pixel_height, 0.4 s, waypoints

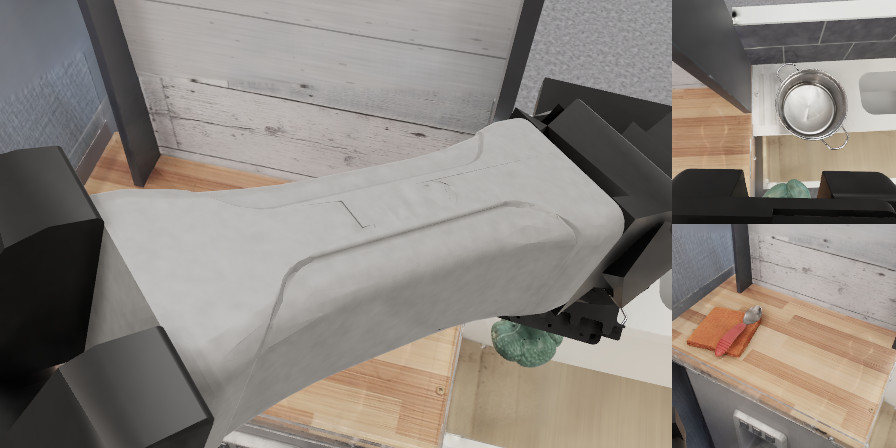R 149 493 257, 15 86 49, 95 1 -31, 14. Camera 603, 0 82 57, 100 0 0

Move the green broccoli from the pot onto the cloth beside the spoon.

R295268113503506499486
